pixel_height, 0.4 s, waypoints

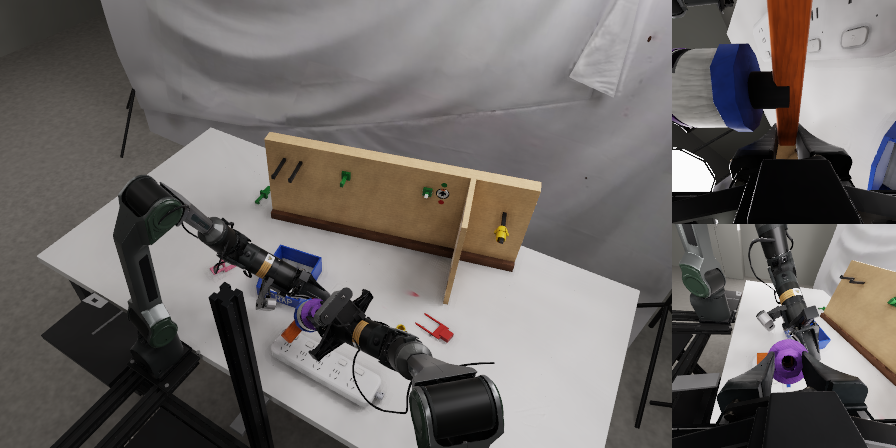R -32 849 607, -63 43 65, 64 -18 75, 35. L -34 916 699, 84 49 -22, -34 81 48, 22. Camera 1018, 0 70 71, 100 0 0

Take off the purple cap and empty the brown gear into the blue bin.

R322313182499500499465 L321297102500500500478
